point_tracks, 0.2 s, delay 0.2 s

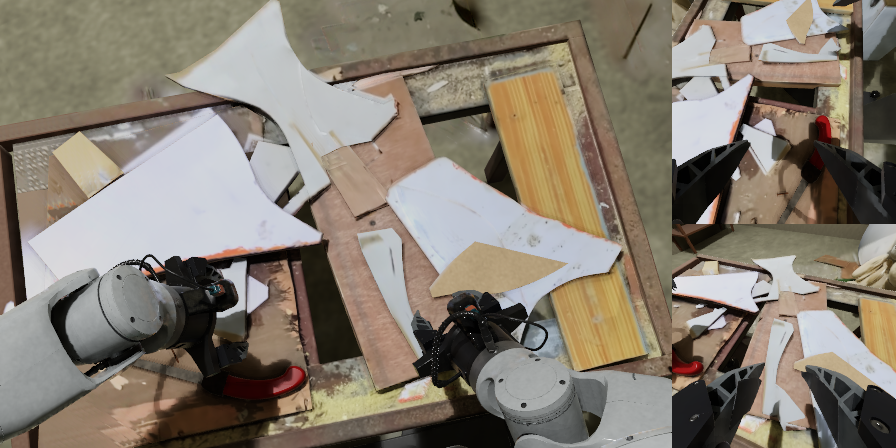R 134 112 1074, -31 -35 88, 88 -46 13, 49. L -137 118 1082, 40 9 91, 36 90 -25, 78. Camera 1205, 0 -26 -97
0: (484.5, 357.4, 0.968)
1: (417.2, 324.1, 1.069)
2: (463.9, 298.8, 1.078)
10: (177.1, 315.9, 0.973)
11: (242.7, 350.6, 1.070)
12: (217.9, 280.4, 1.094)

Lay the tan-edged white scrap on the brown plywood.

done
